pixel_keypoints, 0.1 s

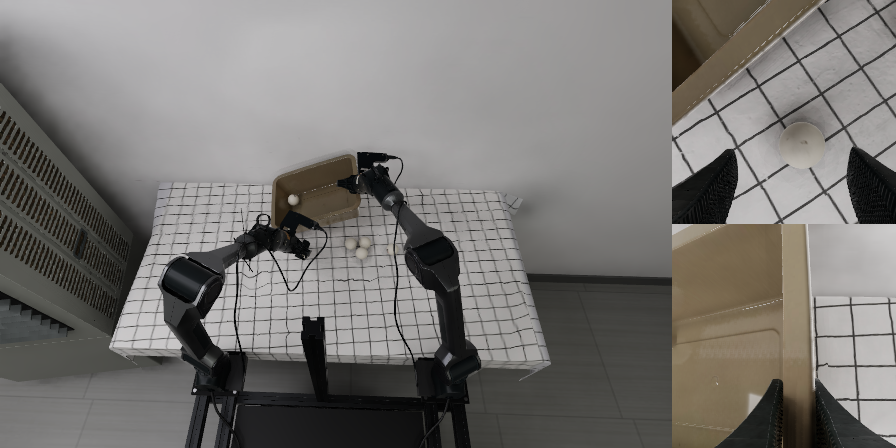R 63 -120 1139, -16 -2 99, 99 2 16, 13. L -121 62 1107, 22 14 96, 88 41 -26, 61. Camera 1053, 1 -55 -84

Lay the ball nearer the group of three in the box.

R529438500517443501523443499 L447532511474548508449529511
